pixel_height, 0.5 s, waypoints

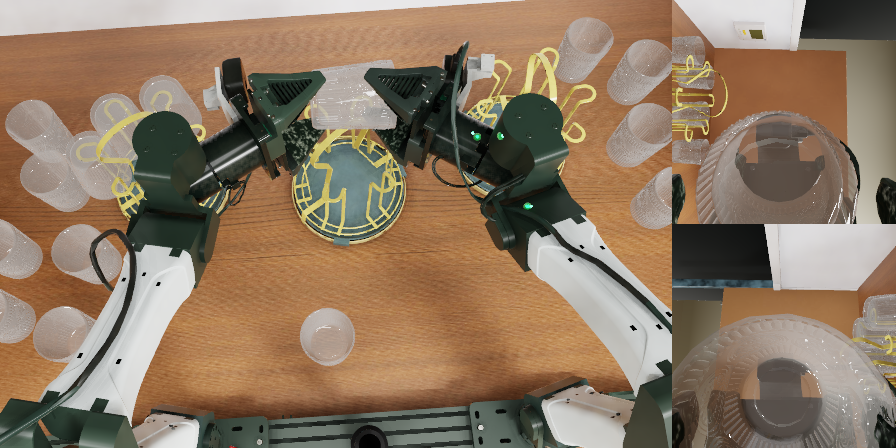R 34 568 361, -86 0 51, 0 100 1, 78. L -33 567 351, 83 -1 56, -1 -100 0, 93. Camera 903, -2 94 34, 100 2 0

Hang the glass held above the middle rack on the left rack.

R374097335500500500459 L321099336500499500501
